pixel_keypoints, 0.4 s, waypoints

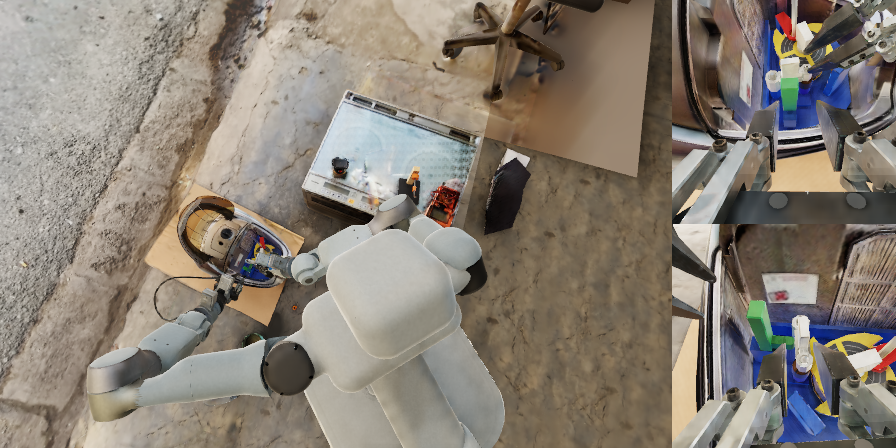R -307 150 1394, -70 1 71, 25 -93 26, 22. L -352 193 1342, 26 -40 88, 93 36 -11, 28. Camera 1531, 0 -27 -96

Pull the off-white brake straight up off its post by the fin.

R434560515416561516418551513 L391599515414576513401568514
